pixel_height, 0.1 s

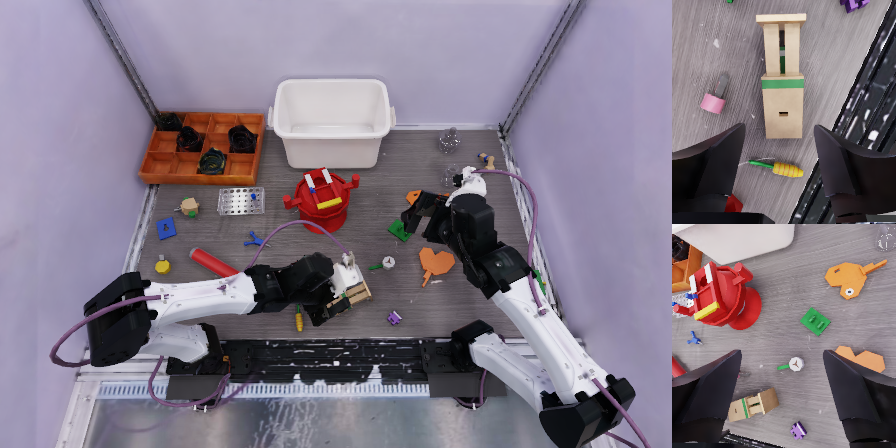R 200 736 437, -21 47 86, 93 36 3, 86. L -16 893 297, 59 77 25, 37 2 -93, 71. Camera 968, 0 87 49, 100 0 0

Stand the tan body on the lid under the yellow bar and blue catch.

R423217232500500500501 L333300063500499497499
